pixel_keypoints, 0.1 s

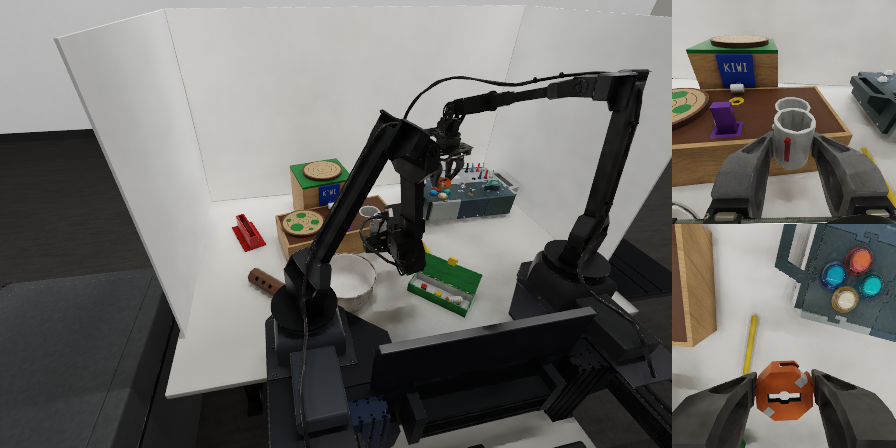R 314 -127 975, 0 80 59, 91 -24 34, 45. L 124 7 917, -24 -41 88, 97 -15 19, 37. Camera 664, 0 -81 -59

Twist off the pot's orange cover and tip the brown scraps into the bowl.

R612382502601440509606437494 L562539474542506470536509475
